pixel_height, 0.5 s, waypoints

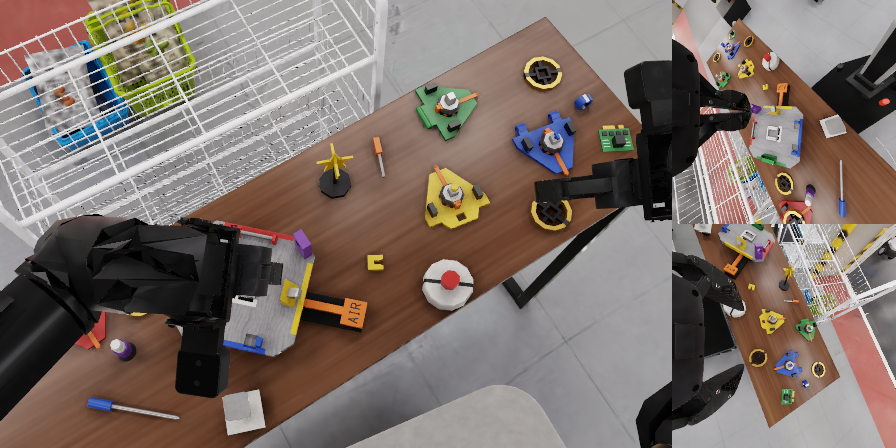R 309 865 381, -27 90 33, 96 21 20, 98. L -89 853 259, 18 95 27, -98 15 16, 0. Camera 1089, 0 93 36, 100 0 0

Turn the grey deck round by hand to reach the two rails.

R563189224 L292255214507542508500
